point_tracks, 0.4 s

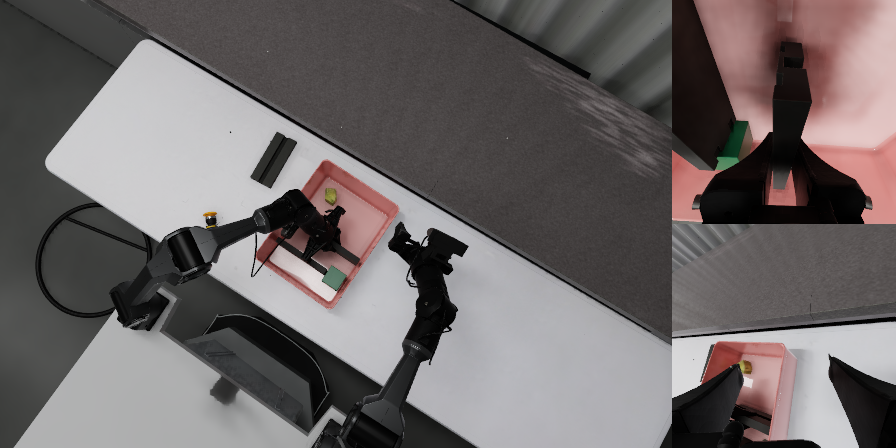R 182 26 1106, -3 -61 79, 85 40 34, 85. L -7 54 1263, 34 43 84, 57 -81 18, 15. Camera 1303, 0 -19 -98
0: (425.6, 272.1, 1.011)
1: (397.6, 226.4, 1.088)
2: (434.7, 244.4, 1.123)
10: (315.8, 225.2, 1.162)
11: (337.1, 239.4, 1.266)
12: (329.5, 250.3, 1.260)

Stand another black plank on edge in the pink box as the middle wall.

0: (425.7, 272.1, 1.010)
1: (397.6, 226.4, 1.088)
2: (434.8, 244.5, 1.123)
10: (316.2, 225.3, 1.162)
11: (339.9, 236.0, 1.268)
12: (327.3, 254.1, 1.258)
